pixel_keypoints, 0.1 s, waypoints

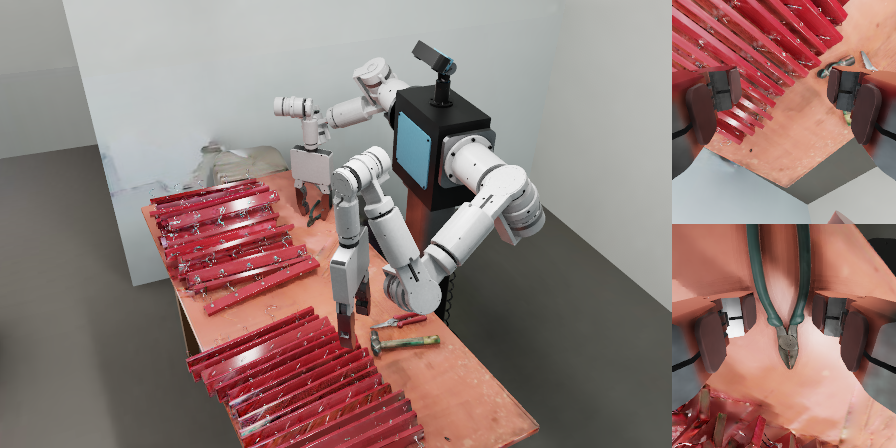R -82 -38 2332, 3 81 58, 91 22 -36, 71. L 51 265 1550, 7 79 60, 38 -58 72, 102. Camera 1298, 0 -83 -56

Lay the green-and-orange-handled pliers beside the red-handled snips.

R477446501468482501490490500 L517603500528629500511679500
